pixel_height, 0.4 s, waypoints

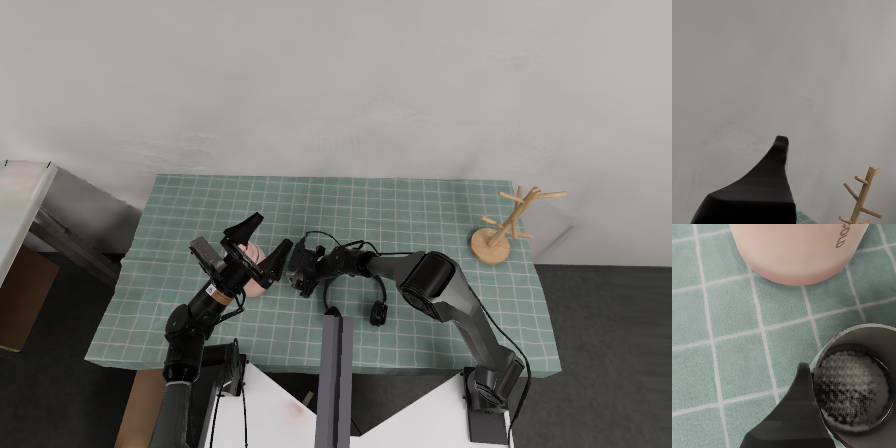R -98 974 394, -56 81 15, 28 1 96, 62. L -120 614 334, 64 -31 70, 67 -23 -71, 89. Camera 1024, 0 87 50, 100 0 0

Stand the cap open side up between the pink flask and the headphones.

R300278037500500499526 L270232410500500500501
